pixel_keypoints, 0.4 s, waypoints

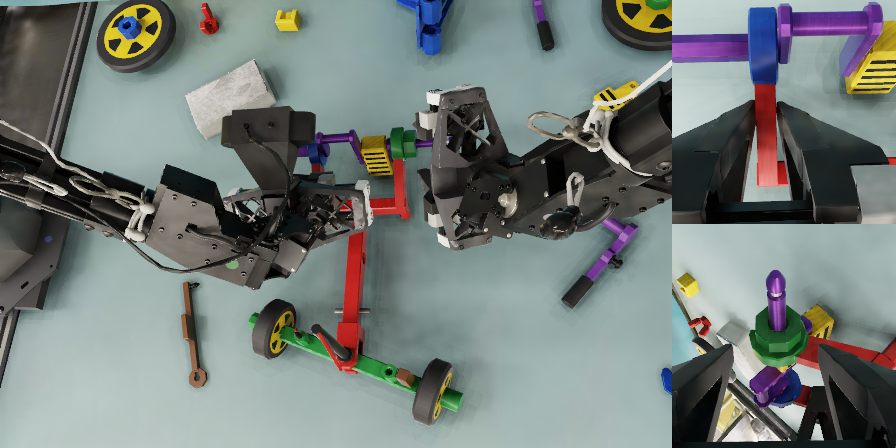R 95 -76 705, -26 -31 91, 12 93 35, 46. L -20 -43 768, 23 -36 90, 96 -4 -26, 10. Camera 707, -27 -36 -89

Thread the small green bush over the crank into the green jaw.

R646437497590351499594436497 L451501500491443502474445498
